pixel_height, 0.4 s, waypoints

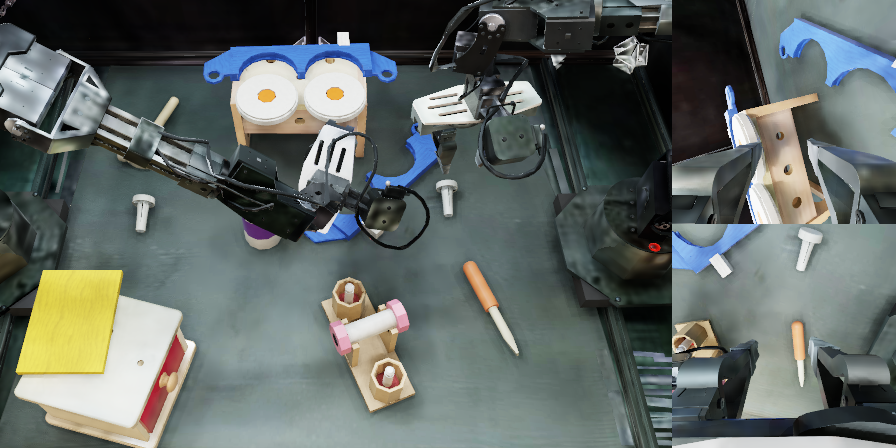R 179 669 538, 2 99 -15, 97 2 24, 41. L 18 733 607, 26 49 83, -24 87 -44, 39. Camera 857, 2 84 55, 100 -2 0

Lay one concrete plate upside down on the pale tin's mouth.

R480207152495496497501 L333149123518496494501
